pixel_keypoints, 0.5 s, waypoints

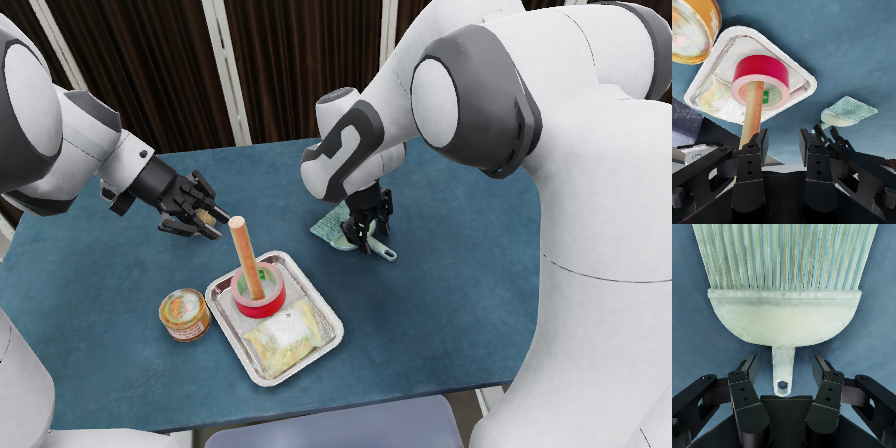R 82 32 974, 26 77 59, 66 -59 48, 56. L -218 -1 830, 71 56 43, 21 -75 63, 32. Camera 790, -3 -65 -76

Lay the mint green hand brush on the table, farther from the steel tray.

R526455497535527511541519484 L323441500387483502374518498
